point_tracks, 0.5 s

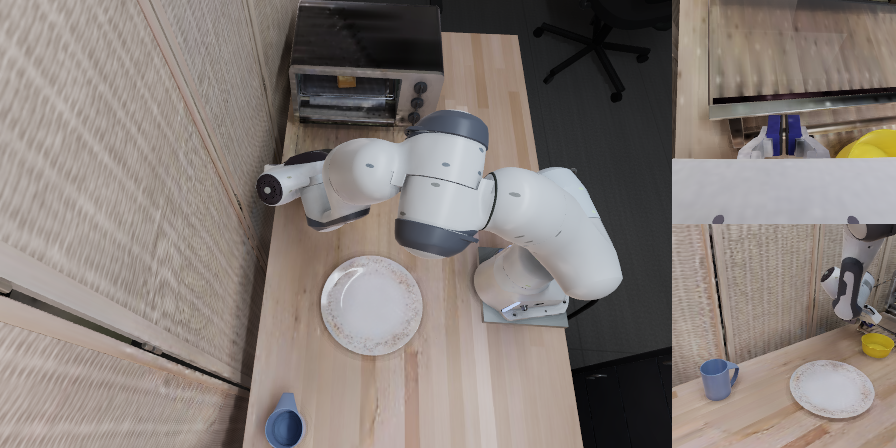R -59 -147 1208, 28 -24 93, 96 9 -27, 2. Camera 1084, 0 -42 -91
0: (299.4, 178.0, 1.097)
1: (311.1, 171.6, 1.211)
2: (318.6, 172.1, 1.205)

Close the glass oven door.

0: (304.8, 177.7, 1.121)
1: (316.4, 173.0, 1.236)
2: (324.1, 173.5, 1.229)
